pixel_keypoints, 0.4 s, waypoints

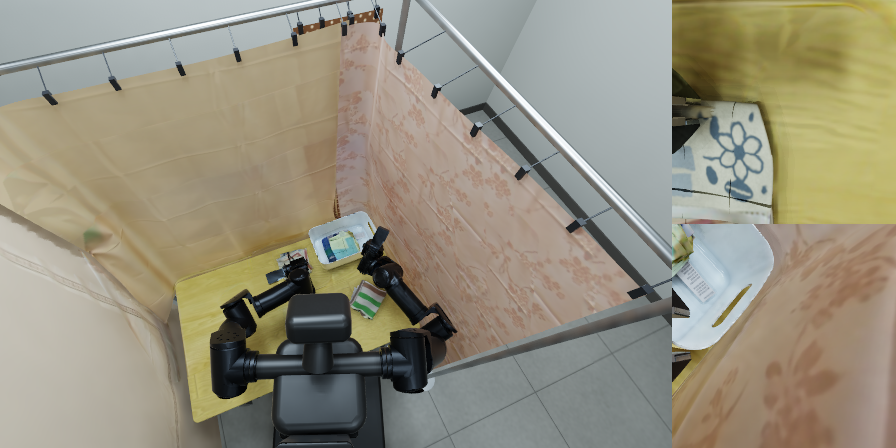R 174 90 1435, 25 -25 94, 88 45 -12, 27. L -178 240 1510, -6 33 94, -35 -89 29, 9. Camera 1470, 0 -49 -87

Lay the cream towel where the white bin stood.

R535543500535527500543533501 L462570500462575499463580502
